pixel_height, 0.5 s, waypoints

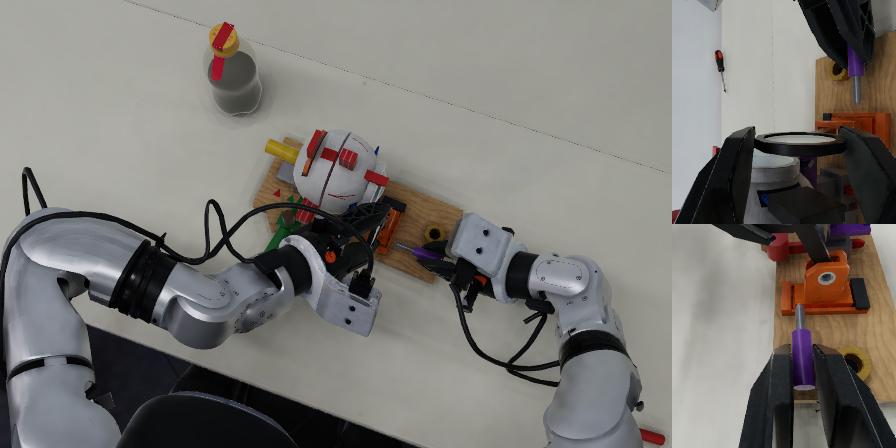R 103 901 202, -78 54 30, 39 6 92, 10. L 41 845 218, 75 46 47, -20 84 -50, 47. Camera 941, 0 97 26, 100 0 0

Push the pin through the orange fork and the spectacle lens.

R429240052505502500490 L375229097500500500457
